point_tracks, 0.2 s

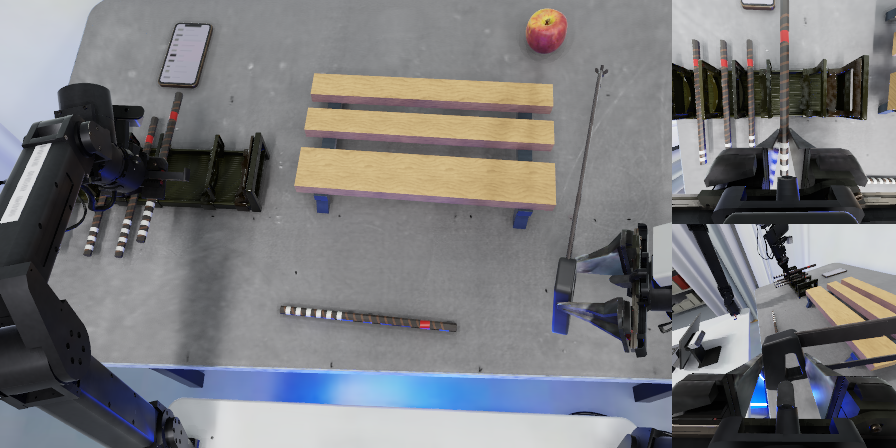R 289 77 706, -83 6 55, 33 -75 57, 56. L -282 -59 882, 11 13 99, 99 6 -12, 12. Camera 863, -9 -41 -91
0: (683.8, 287.0, 0.640)
1: (567.2, 312.8, 0.684)
2: (572.9, 262.3, 0.727)
10: (114.3, 168.6, 0.763)
11: (162.8, 186.4, 0.880)
12: (142.9, 185.4, 0.884)

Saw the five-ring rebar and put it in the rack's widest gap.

0: (683.8, 286.9, 0.640)
1: (568.8, 298.6, 0.696)
2: (571.5, 275.1, 0.716)
10: (125.8, 175.7, 0.781)
11: (168.0, 191.8, 0.898)
12: (155.9, 191.2, 0.900)
